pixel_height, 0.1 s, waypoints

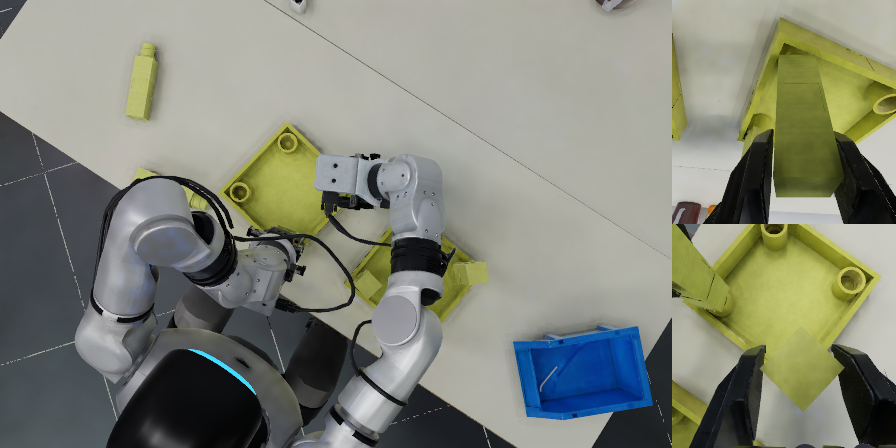R 0 928 106, -58 82 6, 10 0 100, 42. L -73 938 27, 11 95 30, -94 0 35, 31. Camera 1043, 0 100 5, 100 0 0

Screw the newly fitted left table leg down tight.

R336185110499500500458 L284237099499533501469
